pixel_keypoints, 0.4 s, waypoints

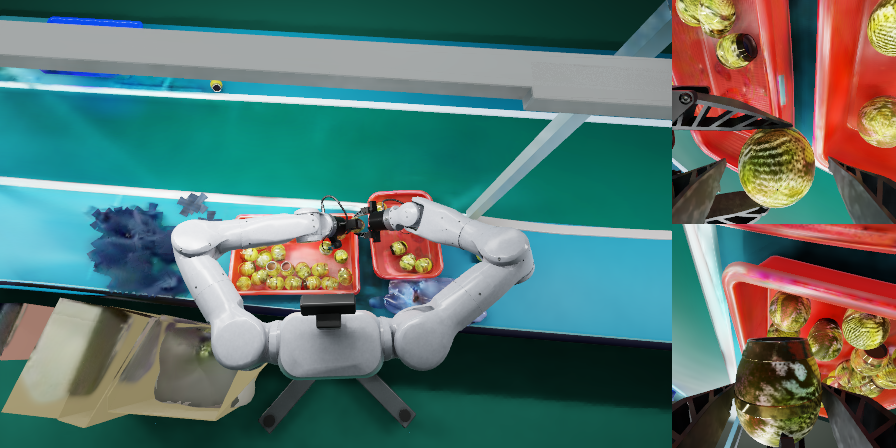R 70 4 1219, -71 15 69, 11 99 -10, 54. L 58 3 1207, 58 0 82, -81 15 57, 69. Camera 1310, -1 -34 -94

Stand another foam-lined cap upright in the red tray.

R546494500518493499521511501 L500501510513503499524500520
